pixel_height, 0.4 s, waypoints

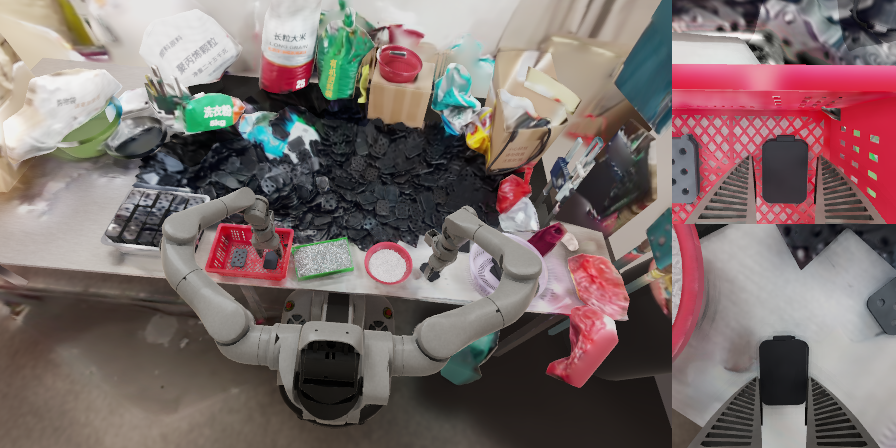R 400 1326 619, 0 100 0, 88 0 48, 52. L -260 1320 694, 0 100 0, 100 0 -9, 70. Camera 1346, 1 84 54, 100 -1 0

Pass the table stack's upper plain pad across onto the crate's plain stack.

R433272028499501500494 L271255034500500500502
